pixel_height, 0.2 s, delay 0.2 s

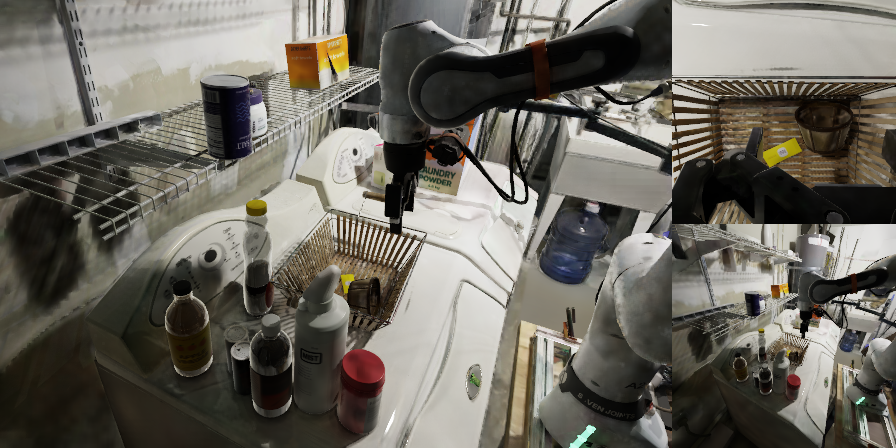R 152 410 681, 11 99 -5, -39 0 -92, 88. Camera 632, 3 53 85, 100 -6 0

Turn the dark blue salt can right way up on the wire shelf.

R376205246507492544500
